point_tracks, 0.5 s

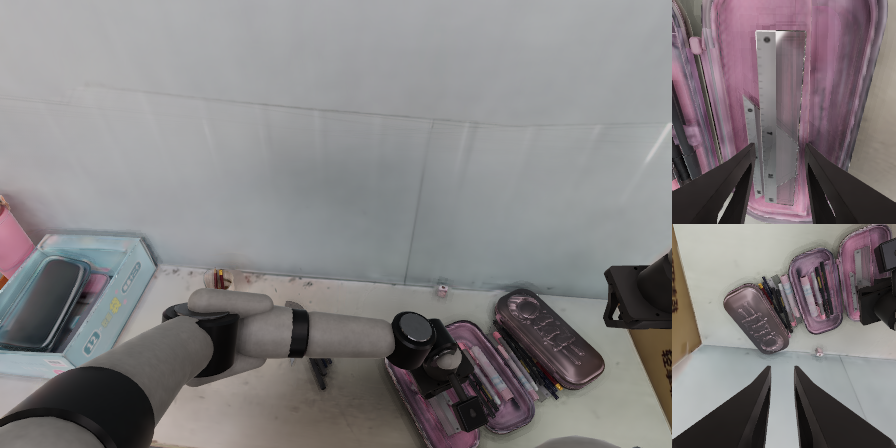R 374 126 534, 0 56 83, -100 1 0, 17. L 180 305 753, 3 71 70, -93 28 -25, 38. Camera 792, -2 -71 -70
0: (682.6, 278.9, 0.434)
1: (632.4, 319.0, 0.534)
2: (604.2, 319.2, 0.534)
10: (442.3, 356.3, 0.669)
11: (418.7, 393.0, 0.746)
12: (445.6, 381.1, 0.760)

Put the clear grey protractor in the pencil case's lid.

0: (682.6, 279.1, 0.434)
1: (632.4, 319.0, 0.534)
2: (604.2, 319.3, 0.534)
10: (437.3, 347.1, 0.656)
11: (413.3, 385.2, 0.734)
12: (440.8, 374.0, 0.747)
